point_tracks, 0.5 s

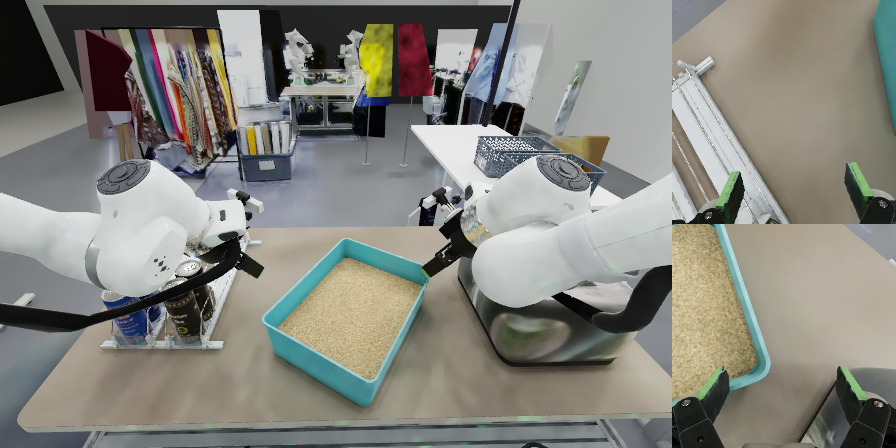R 231 86 697, -20 45 87, 77 -47 42, 88. L -206 94 693, 18 45 87, 84 39 -38, 88. Camera 566, 0 -84 -54
0: (468.7, 240.7, 0.593)
1: (422.7, 275.2, 0.674)
2: (452.7, 250.1, 0.720)
10: (216.7, 244.7, 0.589)
11: (262.5, 276.6, 0.673)
12: (227.6, 255.6, 0.714)

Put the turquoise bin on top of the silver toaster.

0: (465.0, 238.1, 0.579)
1: (419.3, 270.7, 0.666)
2: (454.6, 252.5, 0.701)
10: (219.7, 240.7, 0.578)
11: (266.1, 273.3, 0.661)
12: (232.2, 254.2, 0.701)
